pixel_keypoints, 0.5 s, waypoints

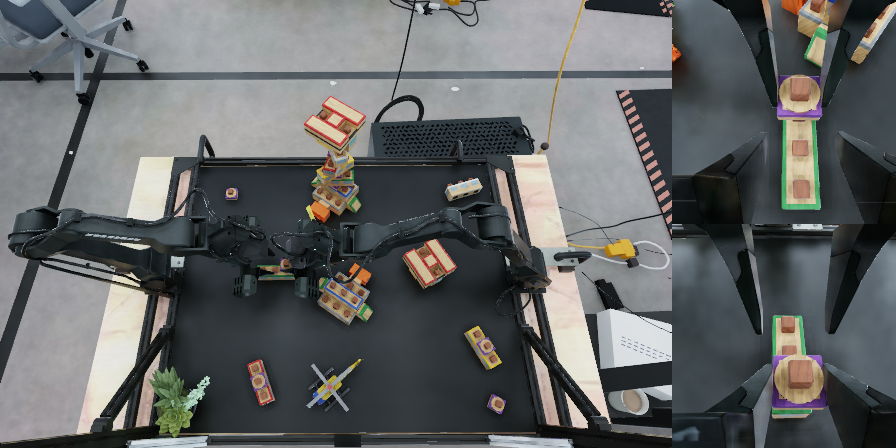R -119 100 981, -77 26 58, 1 -91 41, 31. L -163 98 975, 64 31 70, 2 90 -42, 45. Camera 1010, 0 -41 -91

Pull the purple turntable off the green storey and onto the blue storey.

R499556483462573494463561482 L394540500434580499435539502
